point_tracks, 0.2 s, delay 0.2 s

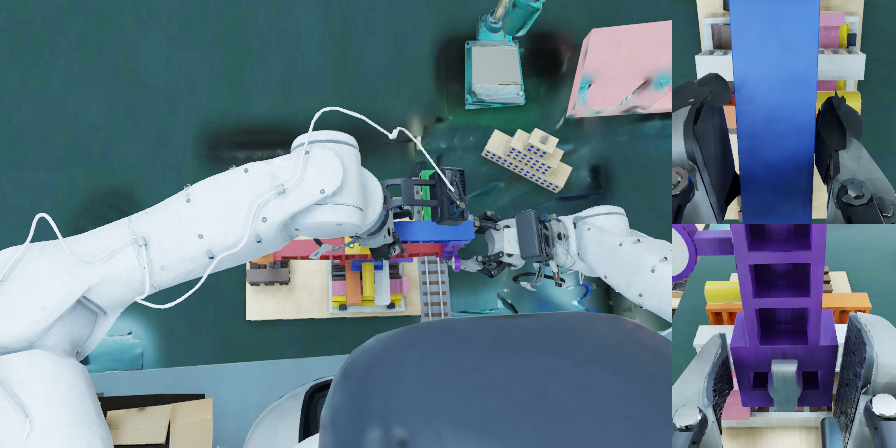R 178 32 913, -100 2 -3, -3 -96 26, 47. L 85 13 832, 40 21 89, 4 97 -25, 34. Camera 1050, 0 -26 -97
0: (525.4, 243.3, 0.917)
1: (451.2, 266.0, 0.904)
2: (447.9, 224.0, 0.922)
10: (365.8, 213.6, 0.725)
11: (396.7, 251.5, 0.825)
12: (394.1, 214.9, 0.839)

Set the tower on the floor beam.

0: (526.1, 243.6, 0.919)
1: (452.1, 269.9, 0.906)
2: (448.2, 221.4, 0.927)
10: (365.8, 214.3, 0.725)
11: (397.1, 255.4, 0.824)
12: (394.0, 212.5, 0.840)
